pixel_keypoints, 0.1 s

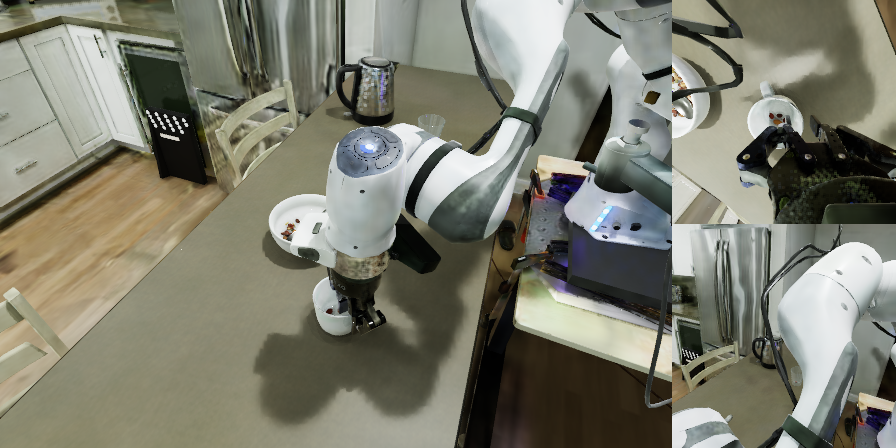R 25 155 664, -2 67 74, 48 66 -58, 39. Camera 620, 0 -74 -67

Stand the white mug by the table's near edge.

R521582511512637491518651525
